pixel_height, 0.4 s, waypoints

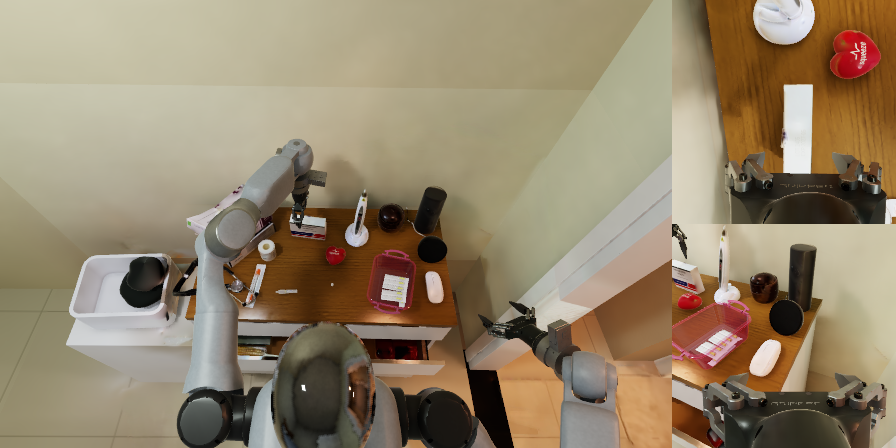R 461 1002 394, -29 60 75, 93 -1 36, 102. L -106 1074 752, 0 100 1, -14 1 -99, 80. Camera 1179, 1 83 56, 100 -1 0

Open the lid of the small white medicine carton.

L302221084500500500470
